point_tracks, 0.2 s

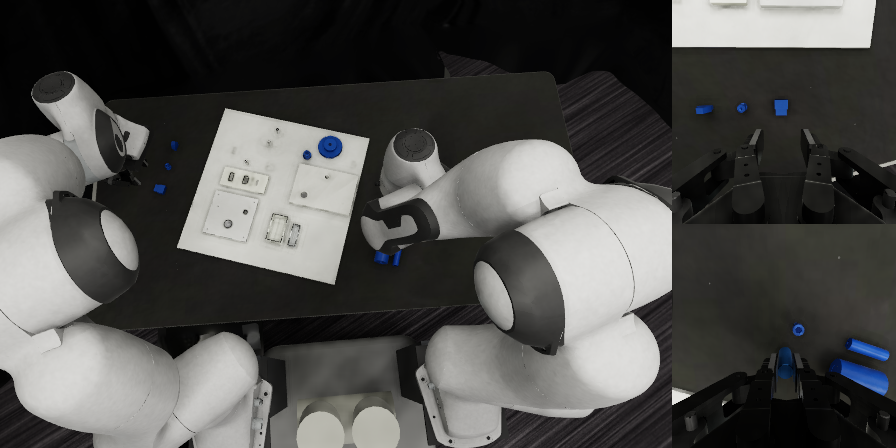R 131 -33 1098, 1 30 95, 8 95 -30, 14. L -448 -120 1068, 1 30 95, -23 93 -29, 38. Camera 1091, -1 -30 -95
0: (398.9, 190.8, 0.984)
1: (391.9, 202.9, 1.103)
2: (393.5, 216.9, 1.093)
10: (112.9, 146.5, 0.953)
11: (132.7, 182.5, 1.059)
12: (141.8, 159.6, 1.076)

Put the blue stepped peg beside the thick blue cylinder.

0: (399.0, 191.7, 0.984)
1: (391.5, 200.5, 1.106)
2: (394.0, 220.9, 1.091)
10: (112.9, 146.4, 0.953)
11: (132.7, 182.6, 1.059)
12: (141.8, 159.5, 1.076)
